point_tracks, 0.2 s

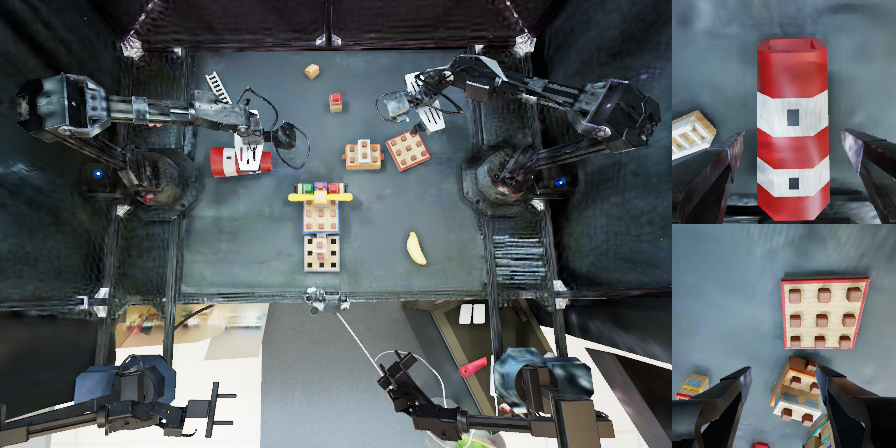R 186 -267 991, -27 23 94, 37 92 -12, 53. L -225 -184 1002, -11 17 98, 5 98 -17, 64. Camera 1035, 1 -19 -98
0: (430.6, 97.2, 0.879)
1: (401.9, 109.5, 0.995)
2: (412.8, 134.4, 0.987)
10: (244.8, 136.3, 0.885)
11: (250.8, 169.8, 0.995)
12: (250.5, 139.3, 1.009)

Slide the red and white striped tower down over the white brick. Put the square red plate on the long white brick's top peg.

0: (429.5, 99.2, 0.890)
1: (401.4, 112.9, 1.007)
2: (413.1, 137.5, 0.996)
10: (246.0, 136.0, 0.886)
11: (251.8, 169.5, 0.996)
12: (251.4, 139.0, 1.010)
